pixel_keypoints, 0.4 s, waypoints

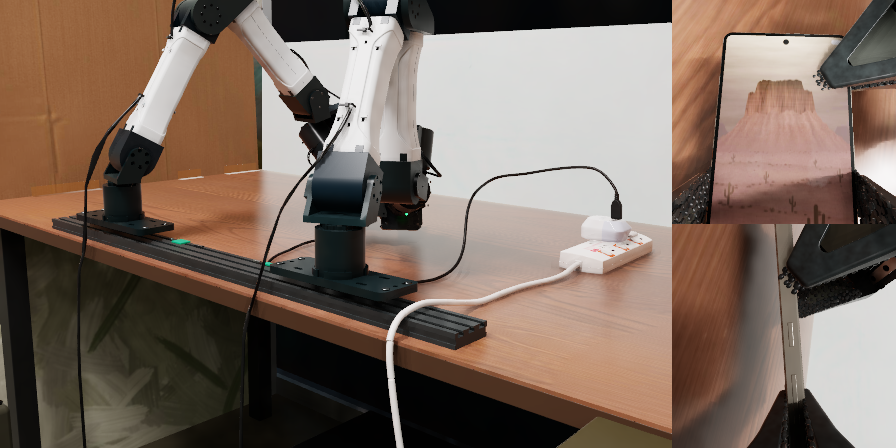R 102 -31 1339, -7 9 99, -4 -100 9, 9. L 56 -35 1395, 55 77 -32, -45 -5 -89, 78. Camera 286, 0 -98 -20

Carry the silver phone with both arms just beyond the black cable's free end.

R569465507560489506560472506 L495411505523478512541482497
